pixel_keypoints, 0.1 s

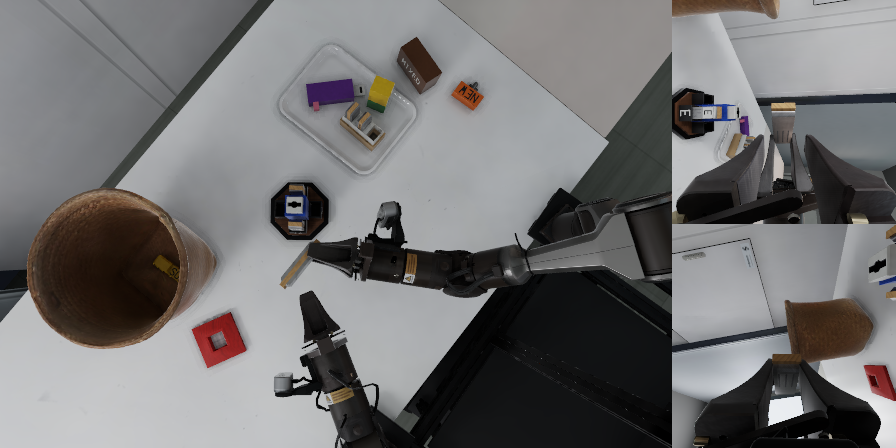R -27 45 683, -99 -15 2, -2 26 97, 26. L -42 117 663, -37 -90 21, 4 -24 -97, 42. Camera 938, 0 -7 -100

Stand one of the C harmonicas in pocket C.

R563550501488531519488534483
